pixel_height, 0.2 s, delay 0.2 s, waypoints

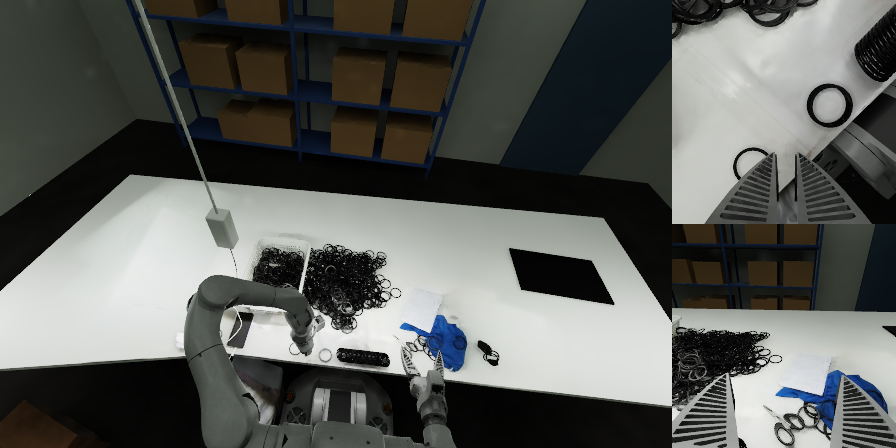R 338 1052 373, 11 37 92, 99 -1 -12, 119. L -88 1243 438, 0 100 0, 62 0 -78, 21. Camera 1280, 2 73 69, 100 -3 0

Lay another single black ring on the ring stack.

L299351027499499500501
